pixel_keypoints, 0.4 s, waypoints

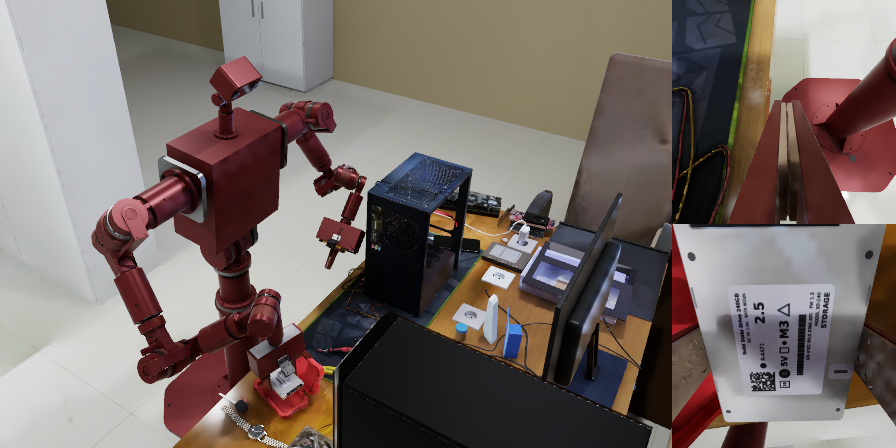R -143 401 1582, 5 80 60, -77 42 -49, 70. L -24 132 1941, -37 92 -9, -85 -30 43, 0. Base. Camera 1292, 0 -83 -56

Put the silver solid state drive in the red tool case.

R442692509454730503440745515 L506510500490560500495563500 B500500500
